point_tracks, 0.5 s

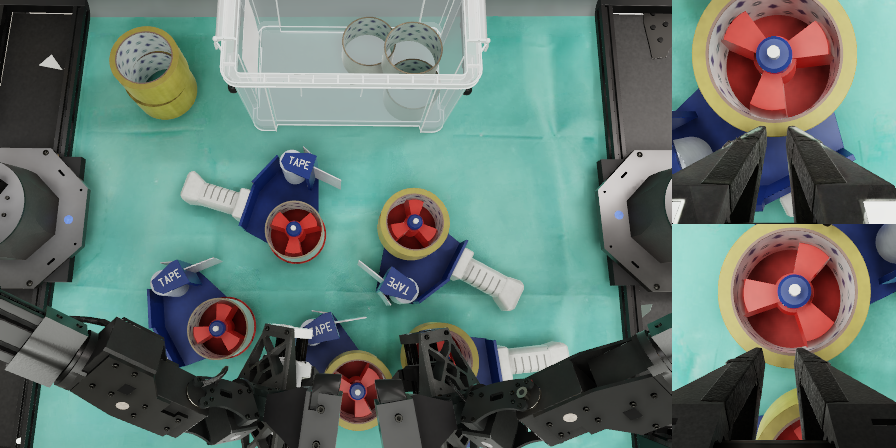R 70 210 571, -52 25 82, -16 -97 19, 13. L -21 206 586, 56 21 80, -14 98 -17, 10. Camera 687, -1 -19 -98
0: (467.8, 404.0, 0.473)
1: (396.1, 411.6, 0.568)
2: (391.1, 383.4, 0.574)
10: (250.8, 397.5, 0.490)
11: (317.3, 402.5, 0.583)
12: (320.7, 377.3, 0.588)

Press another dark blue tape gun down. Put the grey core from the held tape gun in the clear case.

0: (468.7, 402.1, 0.472)
1: (396.3, 409.6, 0.567)
2: (391.3, 382.3, 0.573)
10: (250.9, 402.2, 0.478)
11: (320.7, 409.1, 0.568)
12: (324.5, 382.6, 0.574)
